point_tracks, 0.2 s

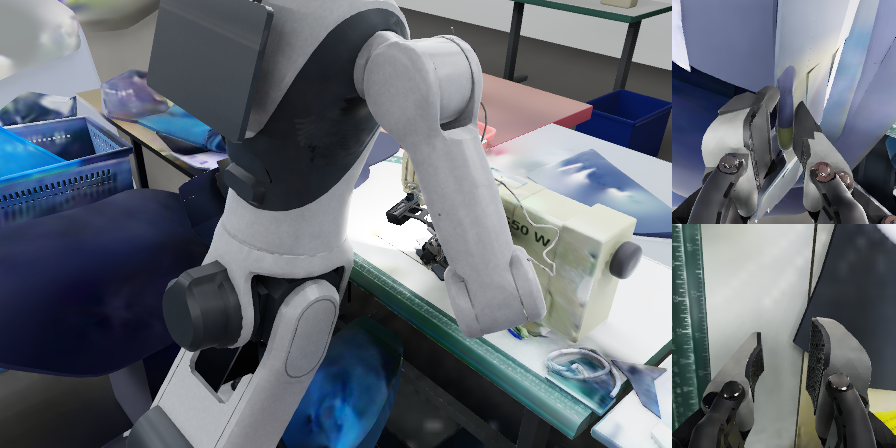R 203 78 1303, -13 48 87, 72 -56 42, 28. L -153 -257 1622, -9 74 67, 85 40 -33, 8. Camera 796, 0 -86 -52
0: (448.3, 234.2, 1.199)
1: (424.4, 267.4, 1.293)
2: (439.2, 254.2, 1.313)
10: (279.6, 86.3, 1.543)
11: (282.7, 128.7, 1.618)
12: (273.8, 124.9, 1.627)

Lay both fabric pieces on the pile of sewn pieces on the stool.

0: (448.2, 234.2, 1.199)
1: (424.4, 267.4, 1.293)
2: (439.2, 254.3, 1.313)
10: (266.0, 86.9, 1.536)
11: (267.2, 128.6, 1.613)
12: (260.7, 125.9, 1.619)
